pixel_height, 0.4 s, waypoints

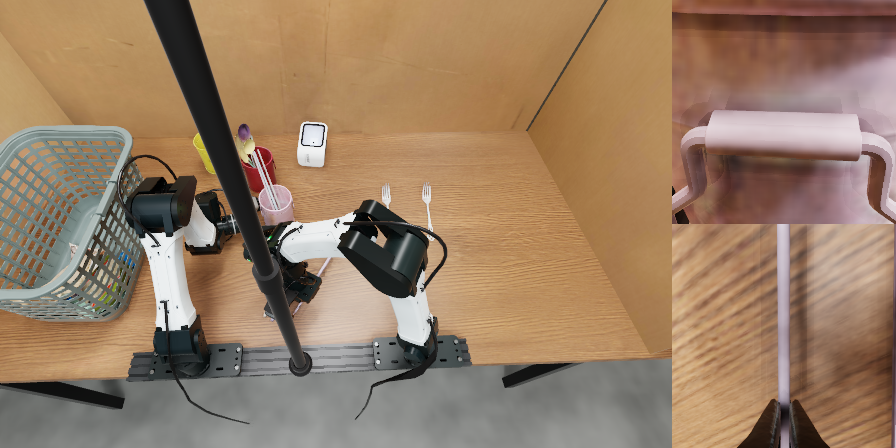R -76 823 322, 10 99 -5, -87 12 49, 4. L -171 817 564, 92 14 36, 37 -2 -93, 88. Camera 852, 1 84 55, 100 -1 0

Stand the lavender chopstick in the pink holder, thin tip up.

R292284087504500511496 L274216035500500500494
